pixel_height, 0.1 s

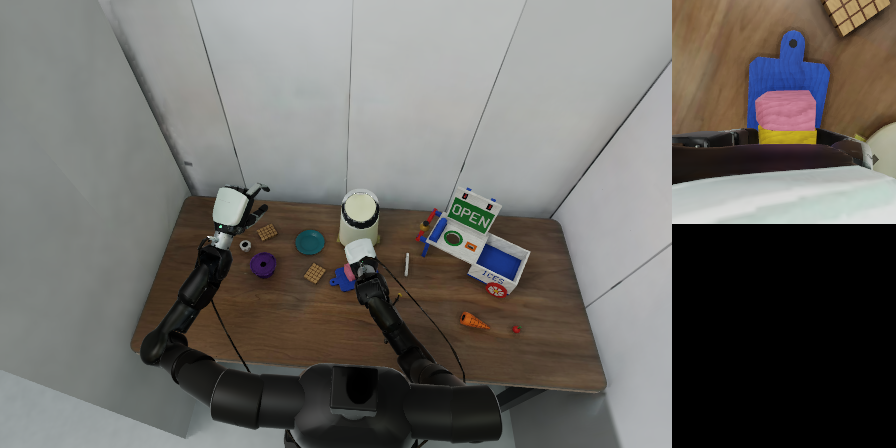R 73 1118 593, 0 100 0, -40 0 92, 49, tips -43 120 172, -42 194 164, -32 123 99, -54 126 97, -74 129 93. L -193 852 669, 59 50 63, 18 -85 49, 38, tips 11 124 180, 13 184 175, 16 127 110, 35 129 106, 53 131 102. Camera 1165, 0 82 57, 100 0 0

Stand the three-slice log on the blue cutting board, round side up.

R359269047500500500451t500499500i500500500m500500500 L265199314500500500506t500500500i500500500
